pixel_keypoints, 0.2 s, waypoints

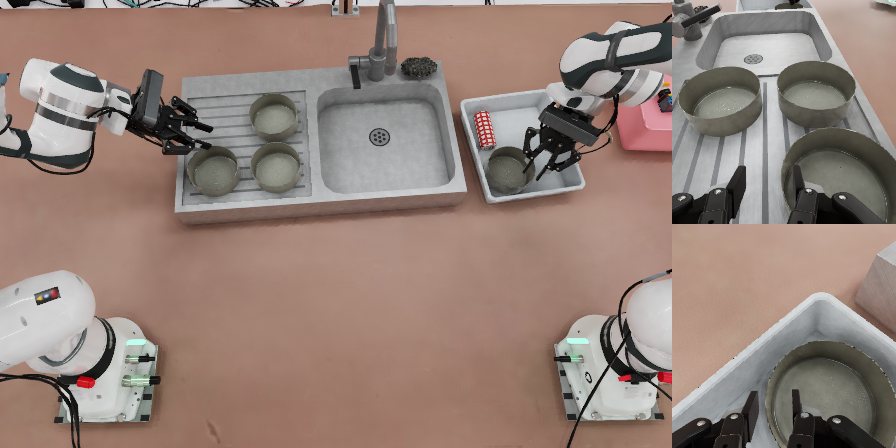R 477 -126 1096, -32 74 59, -83 -52 20, 32. L -298 -200 1044, 79 21 58, 0 94 -34, 43. Camera 1037, -1 -36 -93

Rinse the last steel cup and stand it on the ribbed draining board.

R723367508701436508685422507 L305338462359384466361352465
